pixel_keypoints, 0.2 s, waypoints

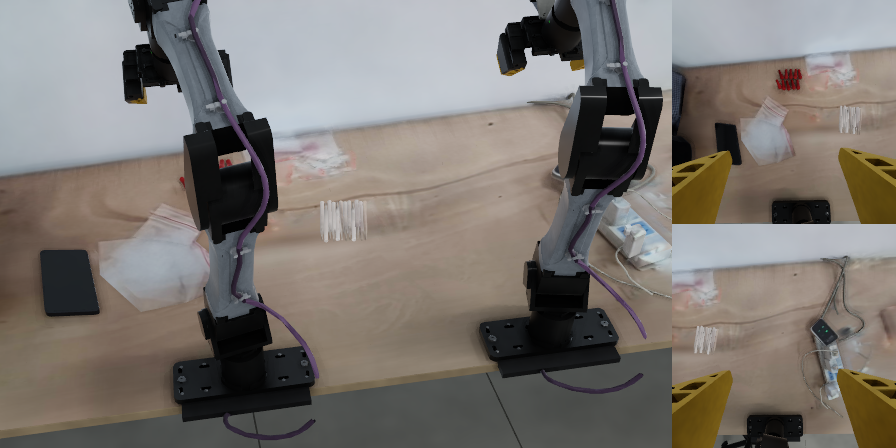R 315 -242 1295, -8 36 93, 99 -10 12, 93. L -224 -190 1226, -9 32 94, 99 -10 13, 93. Camera 972, 0 -76 -65

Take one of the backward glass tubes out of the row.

L345244503386303502319312504
